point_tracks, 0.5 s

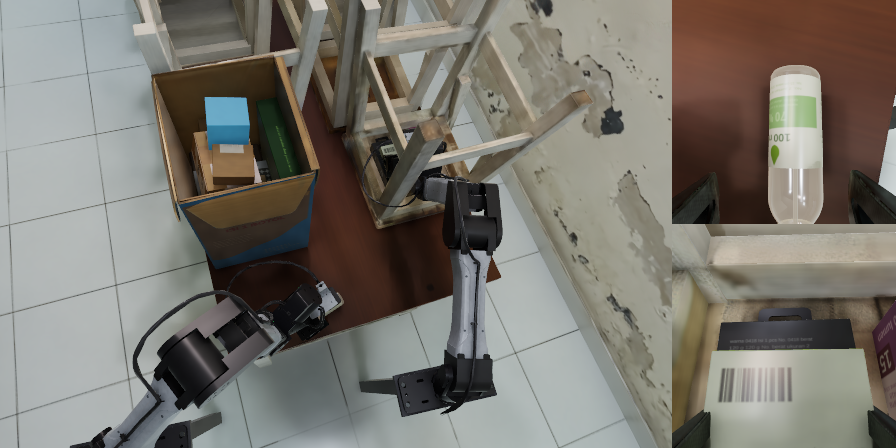R 178 -202 1190, -32 -47 82, 94 -24 23, 69. L -51 210 1009, 38 -1 93, 58 78 -22, 64. Camera 1082, 11 -37 -92
0: (415.5, 170.6, 1.091)
1: (382.1, 159.0, 1.180)
2: (409.6, 152.9, 1.200)
10: (293.2, 318.8, 0.897)
11: (325.4, 321.8, 0.999)
12: (306.5, 294.0, 1.018)

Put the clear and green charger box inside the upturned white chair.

0: (415.5, 170.1, 1.091)
1: (382.9, 158.3, 1.179)
2: (408.9, 152.5, 1.199)
10: (294.7, 318.3, 0.895)
11: (328.0, 322.4, 0.994)
12: (309.2, 293.9, 1.016)
